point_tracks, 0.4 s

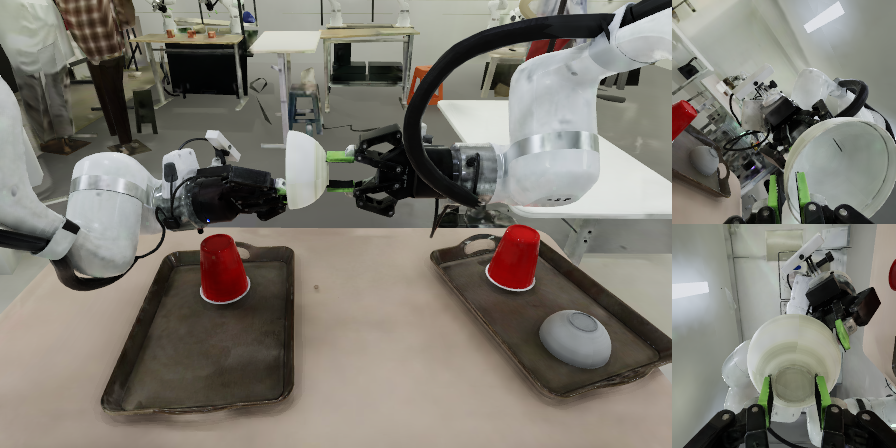R -2 -75 586, -100 -1 0, -1 84 54, 41. L -61 -52 633, 97 -10 -21, -23 -44 -87, 14. Camera 576, 1 -84 -54
0: (417.6, 172.9, 0.586)
1: (334.7, 151.9, 0.570)
2: (334.3, 190.6, 0.603)
10: (226.4, 199.0, 0.658)
11: (293.4, 184.8, 0.618)
12: (300.3, 196.0, 0.648)

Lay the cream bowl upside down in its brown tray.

0: (419.1, 172.2, 0.586)
1: (336.2, 155.4, 0.573)
2: (335.7, 185.8, 0.599)
10: (226.4, 199.0, 0.660)
11: (291.6, 182.0, 0.613)
12: (301.6, 198.4, 0.656)
